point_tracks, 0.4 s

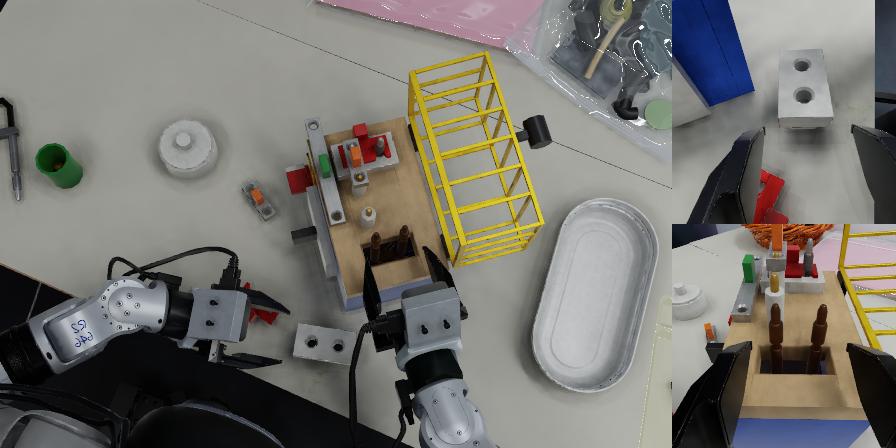R 63 40 816, -24 -84 48, 97 -24 7, 55. L -66 122 894, 88 25 42, -15 96 -25, 50. Camera 940, 0 -26 -97
0: (435.2, 376.1, 0.758)
1: (362.5, 273.4, 0.813)
2: (435.2, 255.0, 0.819)
10: (170.5, 313.3, 0.844)
11: (270.3, 367.5, 0.885)
12: (281.2, 304.1, 0.903)

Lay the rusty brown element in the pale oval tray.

0: (434.2, 377.5, 0.761)
1: (361.2, 275.3, 0.816)
2: (434.8, 256.9, 0.822)
10: (170.7, 313.4, 0.844)
11: (270.4, 368.1, 0.885)
12: (281.5, 303.7, 0.903)
